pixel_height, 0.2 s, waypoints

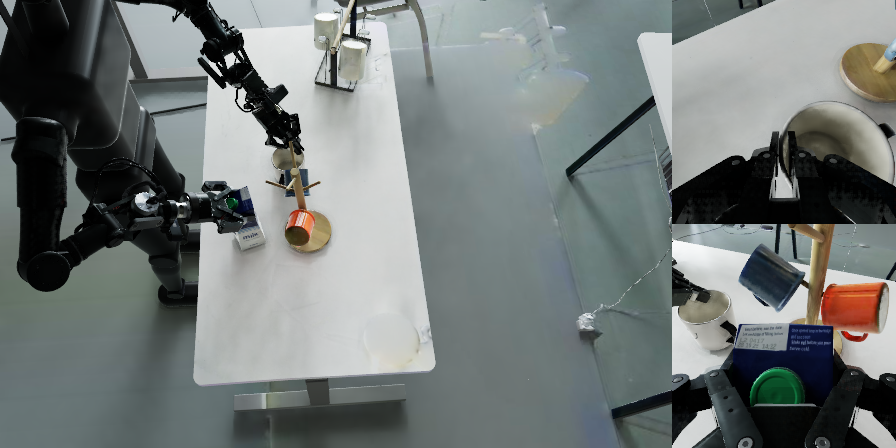R -228 1277 708, 78 52 34, 40 0 -92, 74. L -109 1366 938, 58 71 -41, -58 -1 -82, 11. Camera 1443, 0 89 46, 100 0 0

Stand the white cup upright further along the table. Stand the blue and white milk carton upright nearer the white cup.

R247204168500500500460 L298149079501500500489
